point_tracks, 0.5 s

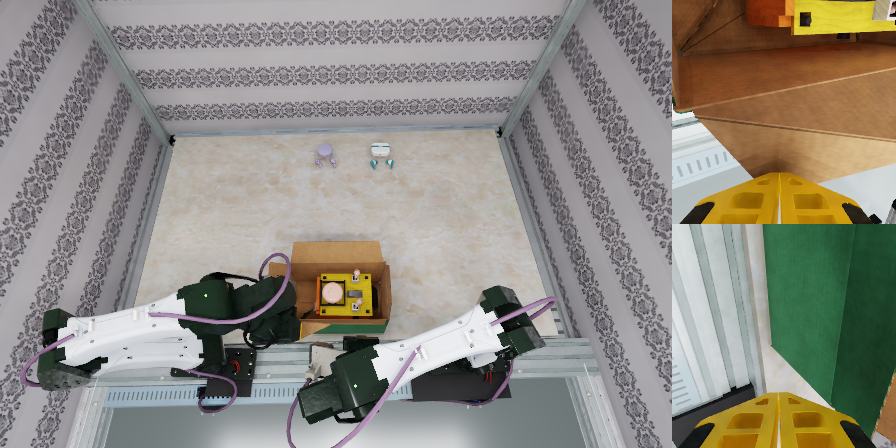R 49 261 756, 3 2 100, 2 -100 2, 0. L -89 234 779, 47 46 75, 88 -22 -42, 0. Camera 956, -1 -49 -87
0: (361.8, 373.0, 0.636)
1: (359.7, 355.4, 0.756)
2: (359.9, 345.6, 0.756)
10: (258.4, 319.3, 0.689)
11: (298.1, 333.8, 0.775)
12: (290.2, 334.6, 0.784)

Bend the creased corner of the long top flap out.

0: (361.9, 372.9, 0.636)
1: (359.7, 355.4, 0.755)
2: (359.9, 345.6, 0.756)
10: (265.4, 318.1, 0.707)
11: (303.0, 331.3, 0.795)
12: (295.3, 332.2, 0.803)
